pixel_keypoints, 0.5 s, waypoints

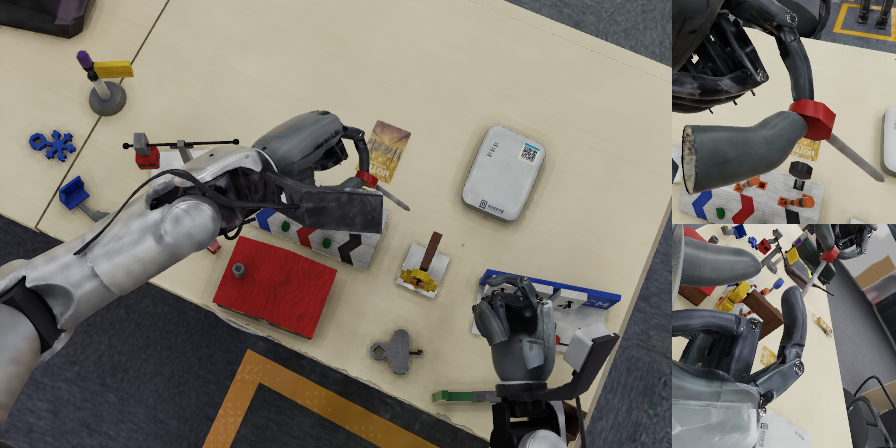R 173 83 1035, -85 -39 -35, 38 -92 10, 18, tips -42 151 33, -11 168 84, -19 121 31, -40 123 35, -59 115 34. L 31 -56 1054, 58 41 70, -42 89 -17, 8, tips 45 -121 79, 40 -140 115, 16 -111 61, -1 -116 67, -23 -112 66. Camera 1228, 0 -28 -96

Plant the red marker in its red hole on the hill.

R730663500644634500658582500t500500500i500500500 L492307489506385517515364515t500500500
